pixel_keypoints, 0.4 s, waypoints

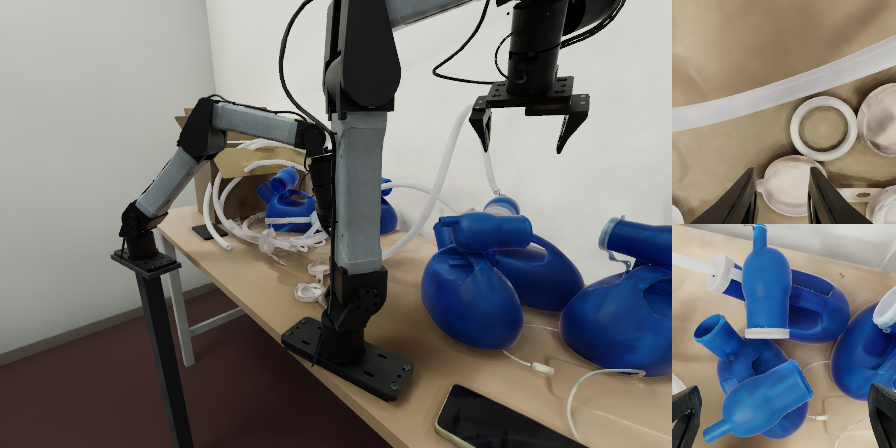R 298 -130 486, 27 73 63, 83 16 -53, 98. L 4 37 728, 20 92 34, 17 31 -94, 31. Camera 333, 0 -95 -30

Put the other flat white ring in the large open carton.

R694262500 L496486512509562504505548513
